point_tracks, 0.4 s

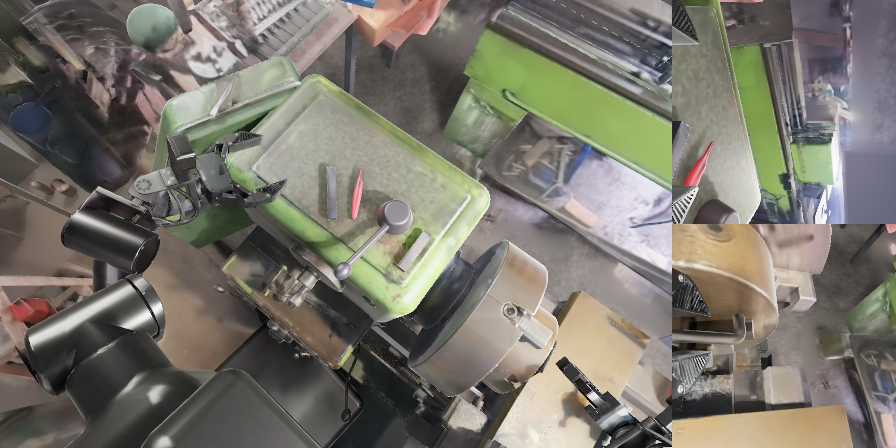R 504 312 791, -2 -30 95, 73 65 22, 28. L -110 -130 731, 85 -35 40, 47 84 -26, 103. Camera 794, 0 -30 -96
0: (609.3, 411.7, 0.677)
1: (562.0, 361.5, 0.786)
2: (575.1, 374.0, 0.797)
10: (222.7, 176.7, 0.683)
11: (294.5, 183.8, 0.715)
12: (267.8, 135.0, 0.747)

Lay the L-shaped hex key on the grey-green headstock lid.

0: (605.8, 410.7, 0.684)
1: (559.1, 361.5, 0.793)
2: (571.8, 373.4, 0.803)
